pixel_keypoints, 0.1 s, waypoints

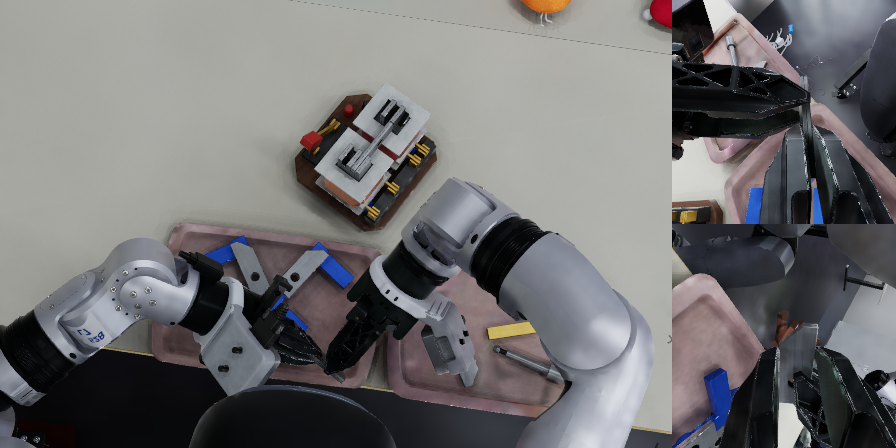R 1 123 832, -57 73 39, -29 27 -92, 20. L -25 117 831, 78 43 45, -58 77 27, 5. Camera 916, 0 -25 -97

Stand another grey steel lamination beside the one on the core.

R581562501504695489498707511 L362614500461714502485669498
